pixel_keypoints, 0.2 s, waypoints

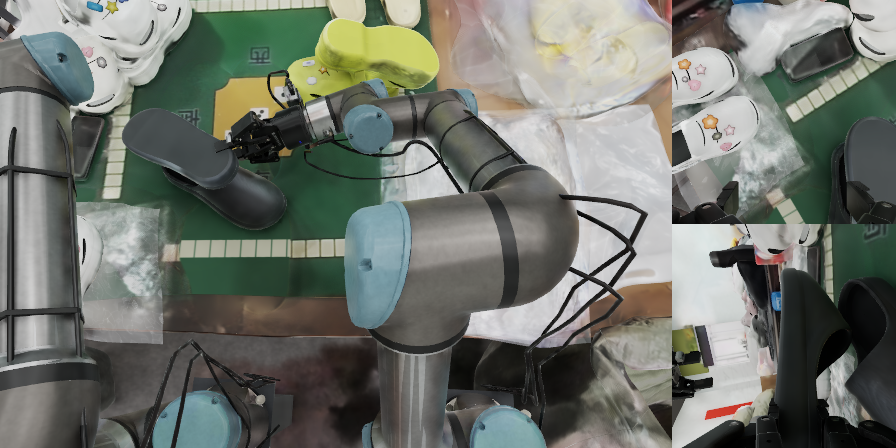R -212 -138 907, -95 31 9, 22 41 88, 31. L -469 -123 774, 2 34 94, 51 -81 28, 88. Camera 975, -2 -33 -94

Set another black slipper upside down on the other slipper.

R452372515393399530398406501 L165327499237353499193424501
